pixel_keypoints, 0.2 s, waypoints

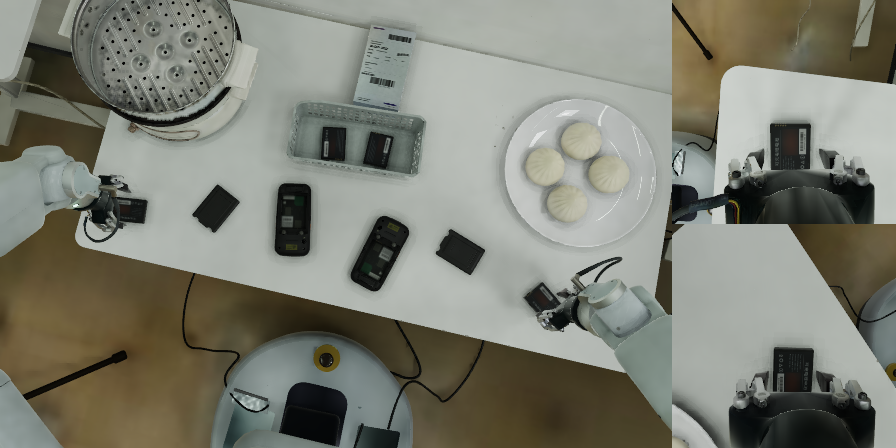R 429 163 1202, -4 7 100, -77 63 -8, 61. L -435 -32 1230, 8 13 99, 10 -99 13, 68. Camera 1233, -1 -13 -99

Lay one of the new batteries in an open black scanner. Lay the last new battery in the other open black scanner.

R735624500721603500698633501 L265463501294454500290502502
